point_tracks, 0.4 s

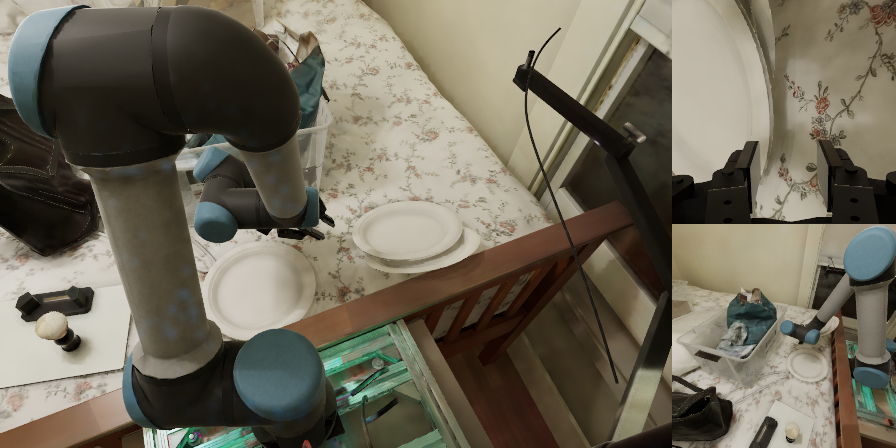R -31 8 978, 75 44 49, -61 74 29, 31. Camera 881, 0 -59 -80
0: (279.2, 203.2, 0.919)
1: (329.3, 219.2, 0.970)
2: (315.8, 235.7, 0.985)

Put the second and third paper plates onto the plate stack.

0: (301.3, 201.4, 0.923)
1: (350.6, 219.3, 0.969)
2: (336.5, 236.1, 0.983)
